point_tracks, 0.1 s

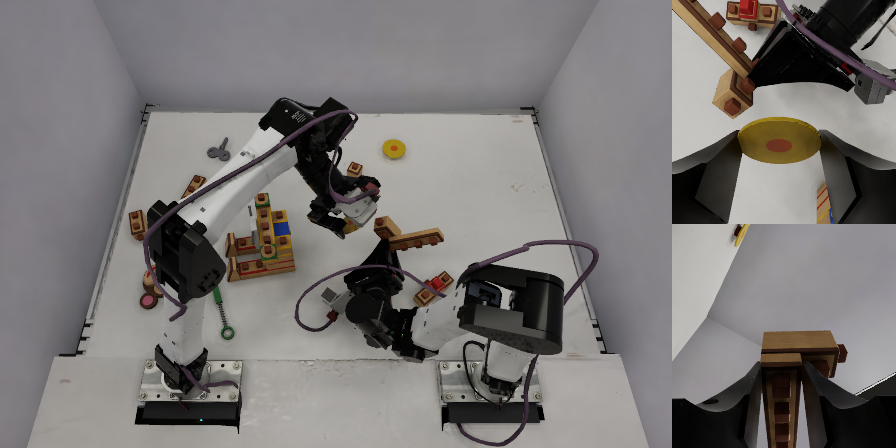R 108 52 925, -6 -76 65, -54 -52 -66, 31. L 32 -5 843, 58 68 45, -67 71 -21, 63. Camera 965, 1 -49 -87
0: (396.1, 298.6, 0.847)
1: (393.2, 254.6, 0.942)
2: (381.9, 242.7, 0.908)
10: (314.7, 175.4, 0.789)
11: (338.1, 236.9, 0.834)
12: (366.8, 205.8, 0.852)

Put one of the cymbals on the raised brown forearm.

0: (394.5, 296.1, 0.848)
1: (387.0, 248.8, 0.932)
2: (383.1, 244.0, 0.919)
10: (327.7, 169.2, 0.786)
11: (352.1, 218.3, 0.858)
12: (367.9, 203.4, 0.861)
